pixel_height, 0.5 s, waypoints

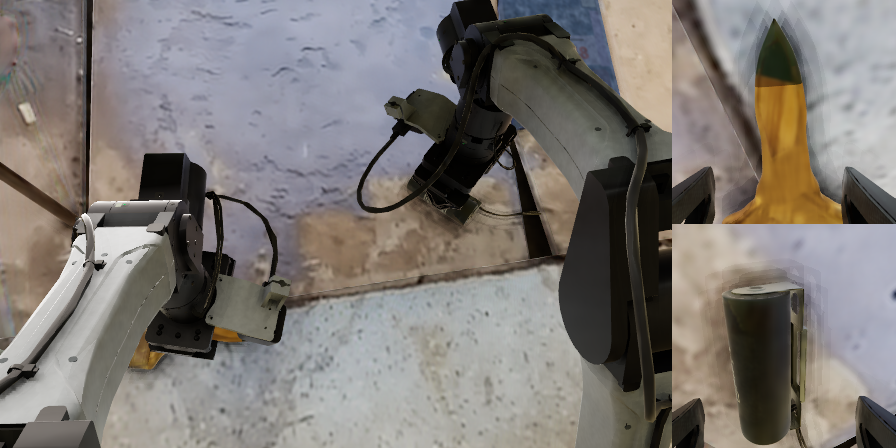R 152 649 347, -1 100 1, 62 0 79, 77. L -151 653 167, 0 100 -1, -14 -1 -99, 63. Camera 707, 0 92 40, 100 0 0

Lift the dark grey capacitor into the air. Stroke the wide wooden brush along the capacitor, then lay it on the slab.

R452198026498500499499 L210326028500497500499
